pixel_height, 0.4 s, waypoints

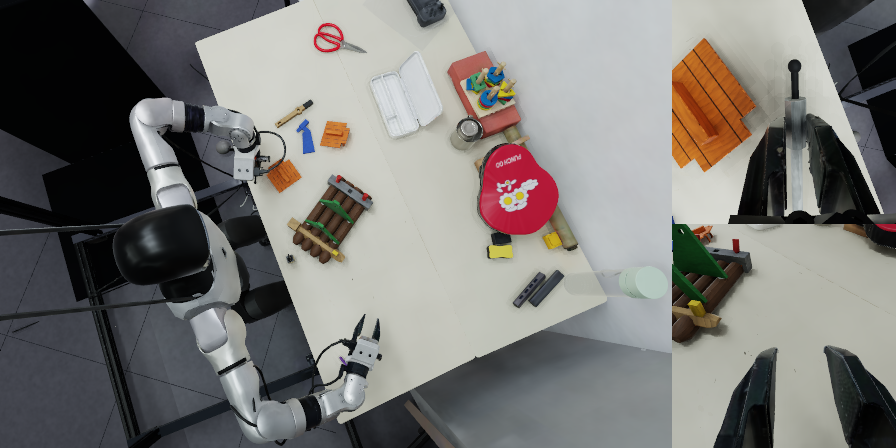R 83 920 -63, 29 37 88, 95 0 -31, 29. L -226 995 344, -2 96 -27, -100 0 5, 12. Camera 1040, 0 98 19, 100 0 0

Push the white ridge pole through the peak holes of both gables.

R370321121500500500501 L256170046499500500488
